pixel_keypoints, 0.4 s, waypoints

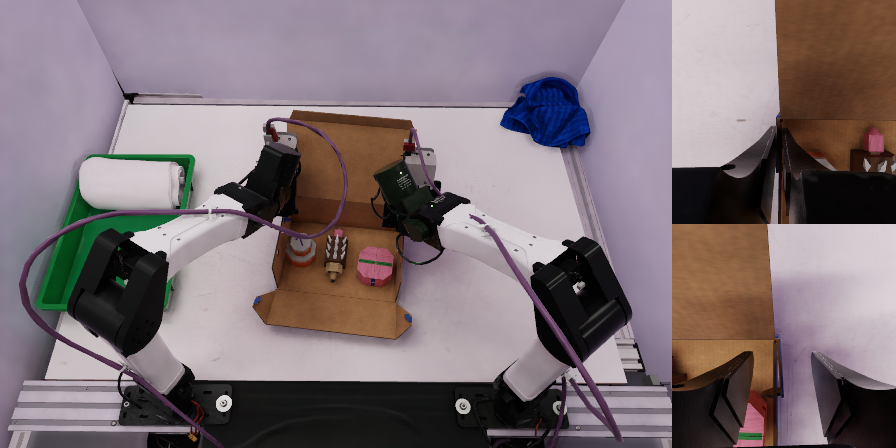R 146 -21 996, 9 -27 96, 99 8 -8, 49. L -106 -52 1010, 9 -29 95, 99 9 -7, 5. Camera 943, 0 -52 -85

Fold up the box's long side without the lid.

R576494457552467462590470462 L436487502452464502444464502
